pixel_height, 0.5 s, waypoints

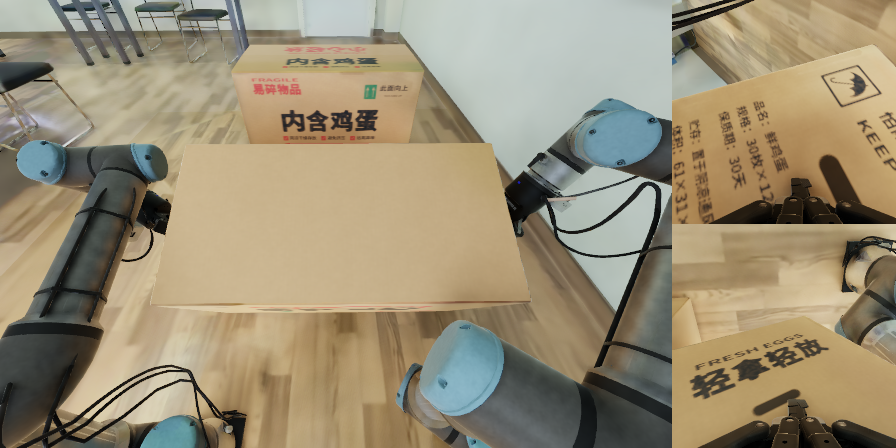R 326 473 396, -48 87 -13, 1 -15 -99, 0. L -313 482 390, 85 36 -39, 0 73 68, 0. Camera 973, 0 73 68, 100 0 0

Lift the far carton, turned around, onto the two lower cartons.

R483211552532500501499 L204216540532499499500
